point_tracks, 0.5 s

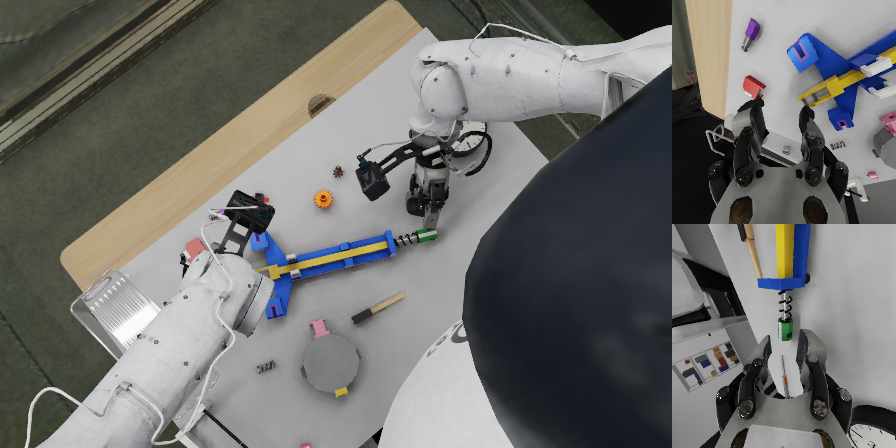R 152 -9 1047, -2 82 57, -17 -56 81, 36. L -175 73 1009, -15 -5 99, 88 44 16, 46. Camera 1082, 0 -18 -98
0: (433.2, 155.9, 0.980)
1: (430.4, 227.9, 1.025)
2: (420.9, 209.8, 1.070)
10: (227.6, 278.9, 0.891)
11: (247.3, 277.0, 1.014)
12: (210.7, 259.9, 1.004)

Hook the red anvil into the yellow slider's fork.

0: (433.5, 155.3, 0.979)
1: (431.0, 227.3, 1.025)
2: (421.4, 208.9, 1.070)
10: (223.3, 286.7, 0.898)
11: (243.1, 270.5, 1.022)
12: (197.7, 267.7, 1.006)
